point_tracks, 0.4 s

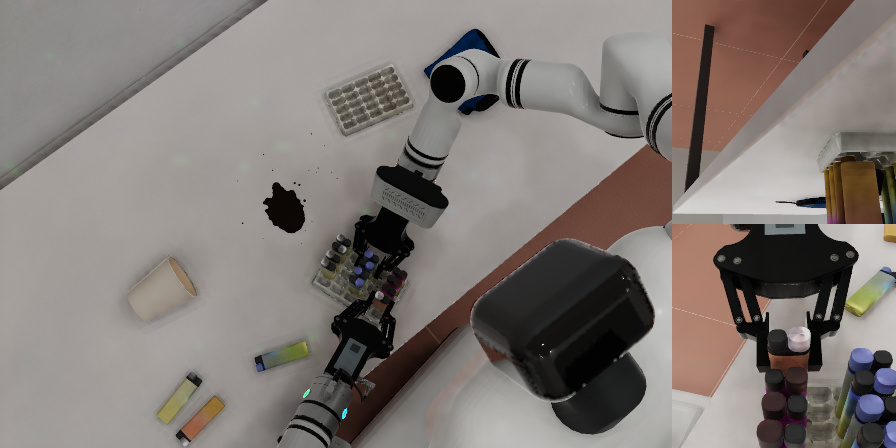R 51 59 1208, -33 73 59, -86 -50 13, 26. L 61 115 1142, 44 -69 57, -88 -46 12, 22. Camera 1203, 0 -26 -97
0: (401.3, 203.3, 1.136)
1: (384.0, 271.5, 1.204)
2: (357.2, 255.9, 1.211)
10: (341.6, 373.8, 1.074)
11: (366.0, 298.6, 1.145)
12: (392.2, 312.6, 1.140)

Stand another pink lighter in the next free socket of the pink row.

0: (401.3, 203.3, 1.136)
1: (384.1, 271.5, 1.204)
2: (357.1, 255.8, 1.211)
10: (343.7, 374.5, 1.080)
11: (374.7, 303.4, 1.150)
12: (387.2, 310.2, 1.147)
